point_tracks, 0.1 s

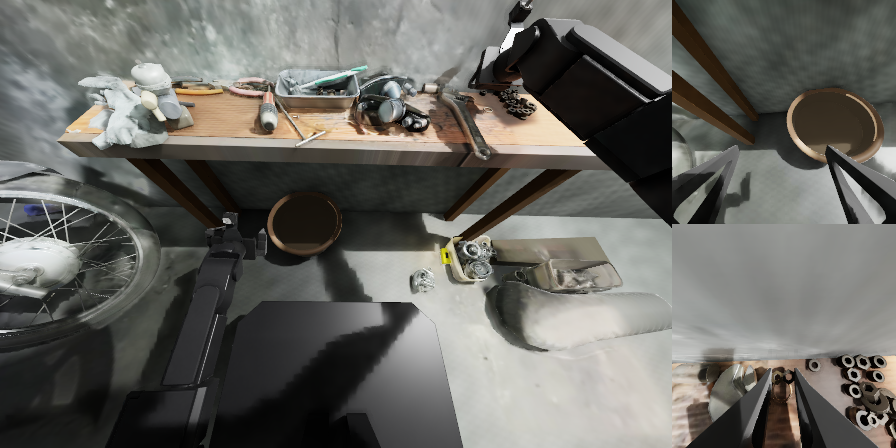R 368 -367 490, 2 -31 95, 100 5 0, 25. L -271 21 558, -11 -49 86, 98 9 18, 99. Base. Camera 267, 3 -50 -87
0: (519.2, 58.6, 0.376)
1: (468.6, 82.7, 0.490)
2: (485.8, 83.5, 0.490)
10: (229.6, 256.9, 0.454)
11: (265.7, 232.5, 0.568)
12: (223.0, 229.3, 0.547)
base: (0.000, 0.000, 0.000)

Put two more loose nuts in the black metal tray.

0: (526.5, 50.9, 0.362)
1: (475.1, 76.7, 0.476)
2: (488.5, 77.4, 0.476)
